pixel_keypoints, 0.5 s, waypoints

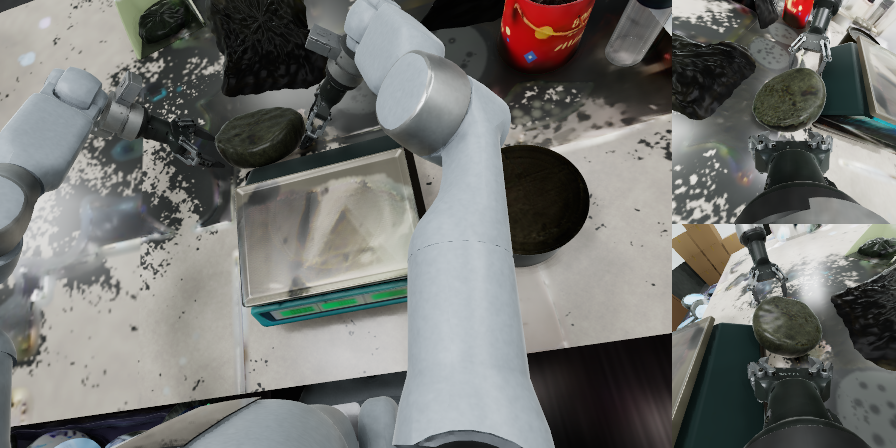R -69 -202 944, -45 44 78, 15 -82 55, 91. L -263 -162 972, 73 23 64, 31 73 -61, 91. Camera 867, -24 -30 -92

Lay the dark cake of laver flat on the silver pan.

R490311504461390506471341502 L337363500392413503385371498
